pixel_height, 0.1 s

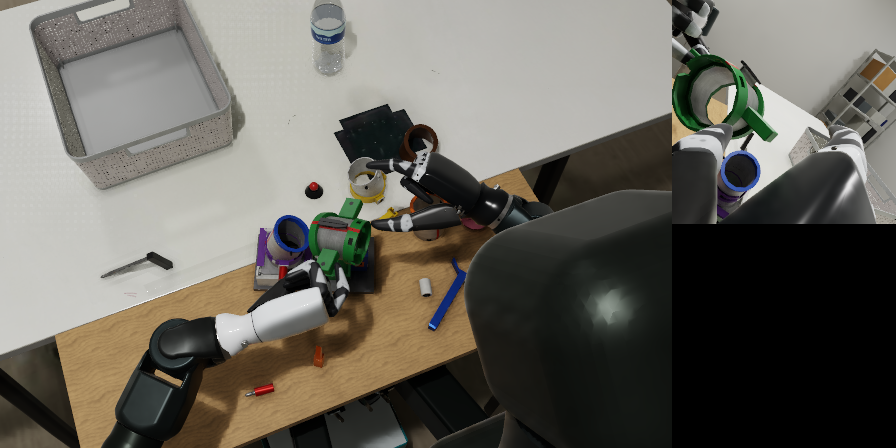R 51 852 514, -99 1 -11, -9 -60 79, 70, tips -18 27 218, -12 110 212, -21 60 145, -42 70 137, -64 81 133. L -11 873 414, 46 33 82, 88 -33 -36, 23, tips 24 95 184, 18 140 182, 26 99 132, 45 106 120, 66 117 112. Camera 1107, 0 88 48, 100 0 0

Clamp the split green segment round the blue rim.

R380192260500500499507t500501500i500500500 L328262234500500500477t500500500i500500500
